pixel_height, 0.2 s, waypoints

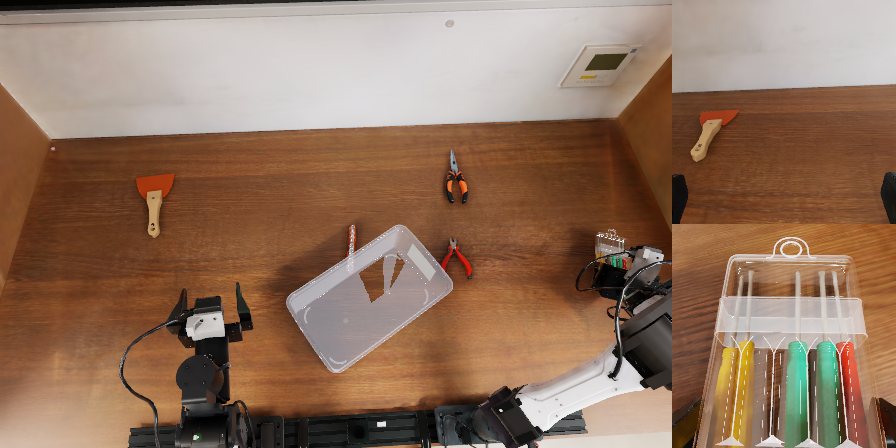R 658 925 341, 19 65 73, 97 0 -26, 75. L -226 760 236, -16 10 98, 98 8 15, 94. Camera 940, 1 89 45, 100 -1 0

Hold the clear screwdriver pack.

R605239071503476496485 L212292180
